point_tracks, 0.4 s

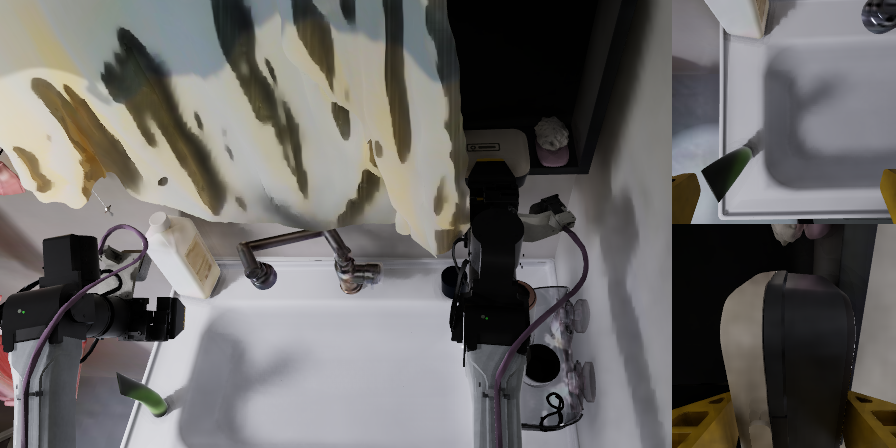R 215 -65 807, 13 -79 60, 15 62 77, 48. L -299 146 892, 18 18 97, 98 -2 -18, 94. Camera 1035, -16 -60 -79
0: (490.6, 246.7, 0.735)
1: (489.4, 160.9, 0.781)
2: (486.7, 193.7, 0.834)
10: (100.2, 316.3, 0.776)
11: (178.8, 318.1, 0.882)
12: (111.3, 317.5, 0.902)

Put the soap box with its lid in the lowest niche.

0: (486.4, 236.9, 0.755)
1: (485.6, 162.1, 0.813)
2: (484.8, 173.9, 0.834)
10: (100.2, 316.3, 0.776)
11: (178.9, 318.1, 0.882)
12: (111.2, 317.5, 0.902)
